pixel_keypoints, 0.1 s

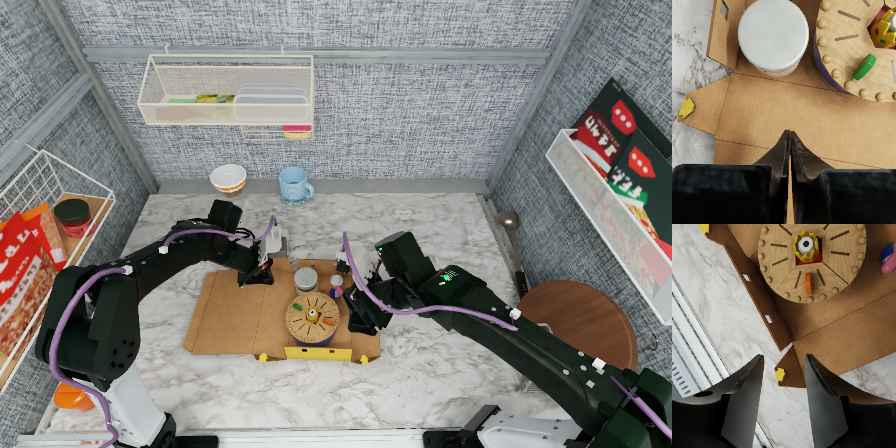R 40 196 675, -67 32 67, 49 -48 72, 34. L -162 139 815, 70 39 60, 15 74 -66, 0. Camera 806, 1 -65 -76

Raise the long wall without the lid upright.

R574617499518647485531622497 L391579488436608477437596477
